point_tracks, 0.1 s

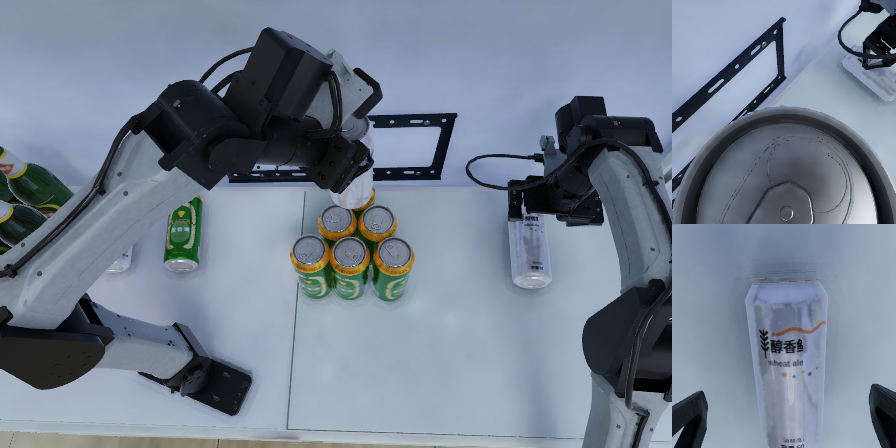R 363 -11 757, 6 39 92, 99 9 -10, 98. L 17 -102 574, 55 -8 83, 66 65 -38, 67. Camera 787, -5 -47 -88
0: (569.9, 185.6, 0.647)
1: (505.8, 214.7, 0.763)
2: (574.7, 220.5, 0.751)
10: (291.5, 140.7, 0.475)
11: (370.5, 167.4, 0.558)
12: (327.6, 129.9, 0.591)

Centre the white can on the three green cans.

0: (569.8, 185.6, 0.647)
1: (505.8, 214.8, 0.764)
2: (574.7, 220.5, 0.751)
10: (292.9, 135.4, 0.468)
11: (364.5, 150.8, 0.556)
12: (342.1, 130.2, 0.573)
